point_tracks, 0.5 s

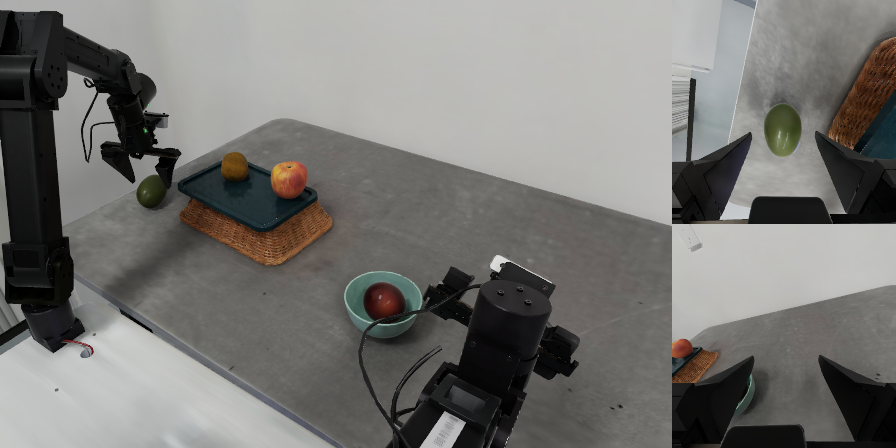R 207 97 600, 38 -28 88, 85 48 -22, 85. L -407 -94 1049, 2 76 64, 96 16 -22, 84. Camera 585, -1 -82 -58
0: (493.5, 350.2, 0.494)
1: (463.7, 280.1, 0.611)
2: (542.0, 323.5, 0.589)
10: (133.4, 132.0, 0.972)
11: (170.7, 184.1, 1.038)
12: (129.1, 177.5, 1.061)

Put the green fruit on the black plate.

0: (497.0, 348.5, 0.491)
1: (470.3, 276.6, 0.607)
2: (550.3, 321.9, 0.581)
10: (137.5, 143.6, 0.992)
11: (172.7, 194.0, 1.058)
12: (133.6, 188.0, 1.079)
